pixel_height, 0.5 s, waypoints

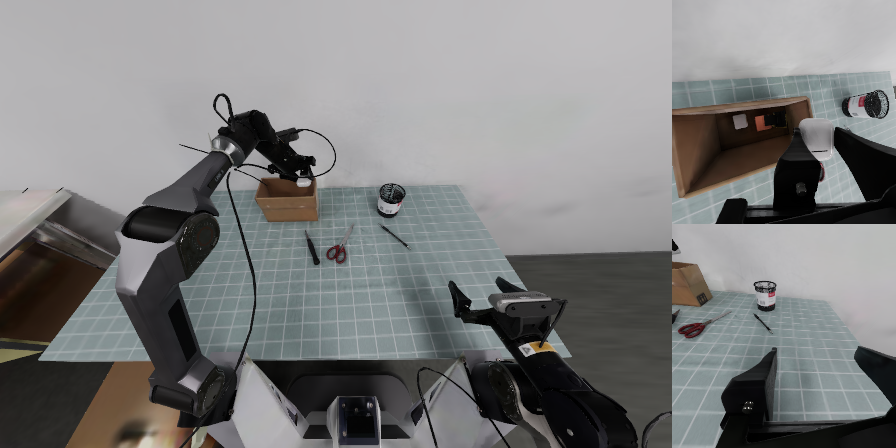R 316 438 157, -2 37 93, 100 -8 5, 100. L -107 385 481, 33 88 35, 94 -29 -15, 43. Camera 564, -1 79 61, 100 2 0

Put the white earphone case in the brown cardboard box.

R477285125500500500501 L296187126499499502457
